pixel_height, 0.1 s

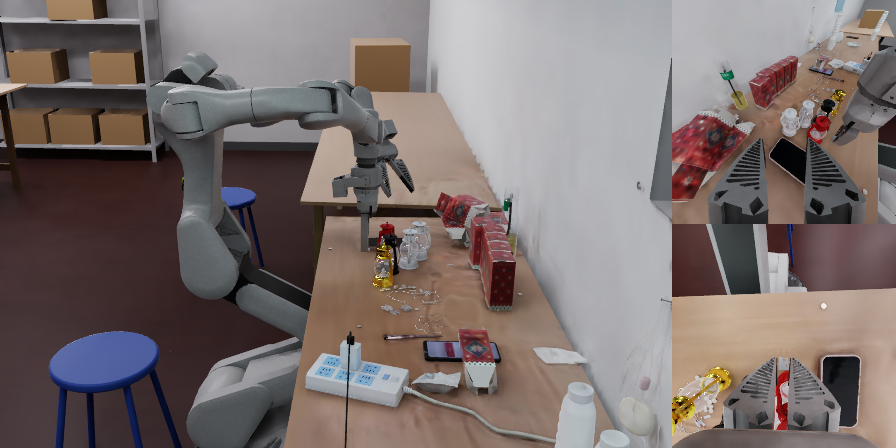R 83 755 1886, 0 100 -1, 9 1 100, 22. L 194 633 2034, 36 70 -62, -86 0 -51, 75. Camera 804, 0 34 94, 100 0 0

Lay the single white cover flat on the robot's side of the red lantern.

R365249032500500500499 L400190171500500500501
